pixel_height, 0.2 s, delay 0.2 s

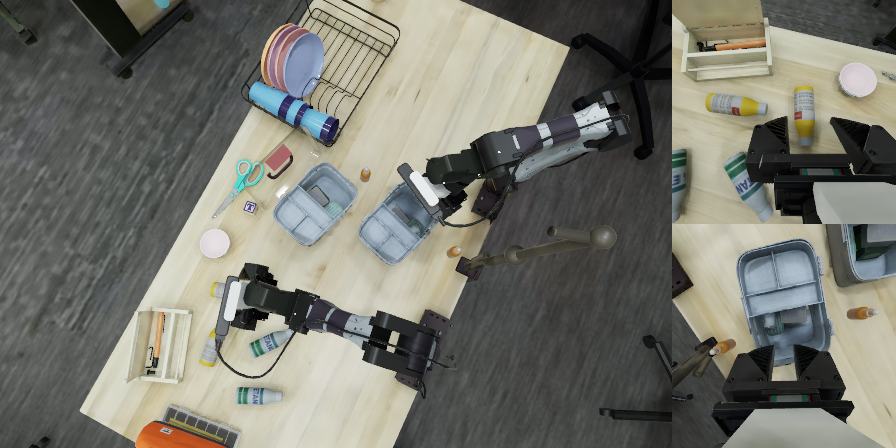R 216 1119 259, -37 90 -25, -57 0 82, 32. L -259 1169 43, -74 66 14, 19 1 98, 74. Camera 1244, -1 98 19, 100 1 0

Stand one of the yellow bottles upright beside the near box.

R425206125500500500501 L232294029501500502501
